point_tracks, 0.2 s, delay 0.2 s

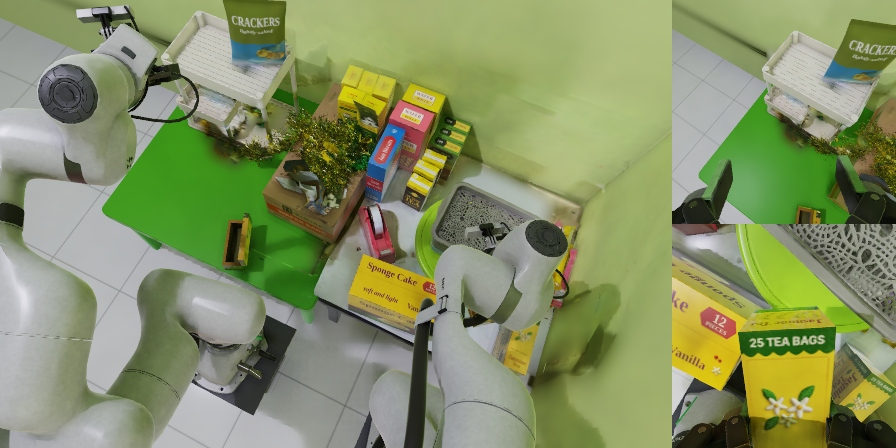R 323 155 1031, -3 39 92, 98 -17 10, 54. L -366 -285 874, -11 -37 92, 99 -16 6, 91. Camera 1239, 0 -39 -92
0: (497.7, 277.7, 0.921)
1: (463.2, 295.8, 1.027)
2: (494.6, 289.9, 1.035)
10: (125.2, 80.1, 0.763)
11: (173.9, 71.0, 0.877)
12: (115.4, 79.0, 0.870)

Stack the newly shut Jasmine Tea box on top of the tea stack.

0: (520.9, 297.9, 0.919)
1: (484.5, 309.3, 1.031)
2: (517.6, 312.0, 1.028)
10: (125.3, 80.2, 0.763)
11: (173.9, 71.1, 0.877)
12: (115.4, 79.0, 0.870)
